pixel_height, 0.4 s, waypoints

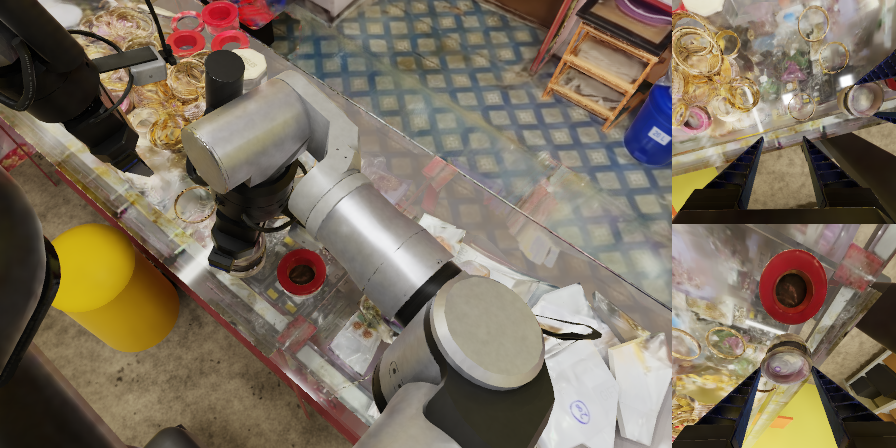R -134 643 305, -16 99 5, -32 0 -95, 73. L -275 586 408, 21 97 14, 57 -1 -82, 59. Camera 697, 0 89 46, 100 0 0

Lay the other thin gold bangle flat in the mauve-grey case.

R241246036500500501489 L140156112500500500501
